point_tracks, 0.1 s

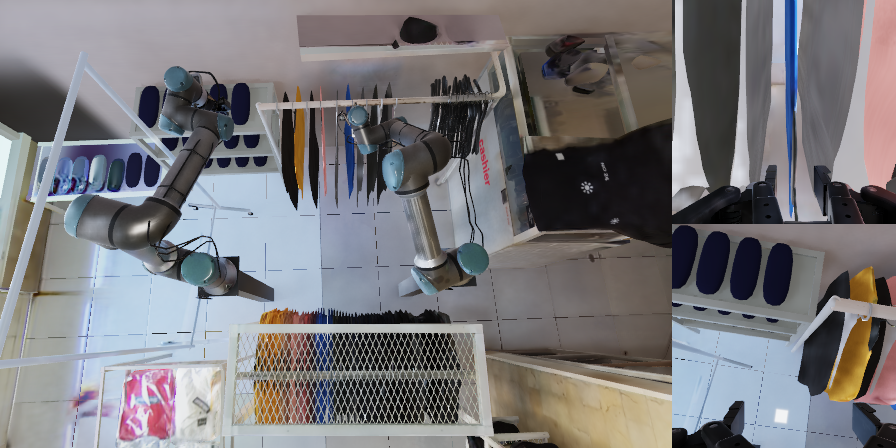R -459 -416 1389, 5 6 100, 98 -19 -4, 88. L 82 -506 1723, -2 -26 97, -100 4 -1, 34. Camera 1492, 0 -26 -96
0: (203.2, 103.1, 1.270)
1: (202.7, 118.3, 1.391)
2: (229.9, 112.6, 1.387)
10: (355.0, 116.8, 1.607)
11: (347.5, 117.7, 1.723)
12: (358.8, 117.2, 1.723)

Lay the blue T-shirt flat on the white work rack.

0: (203.2, 103.2, 1.270)
1: (202.7, 118.3, 1.391)
2: (229.9, 112.6, 1.387)
10: (354.7, 116.5, 1.625)
11: (347.5, 119.2, 1.743)
12: (358.6, 118.7, 1.743)
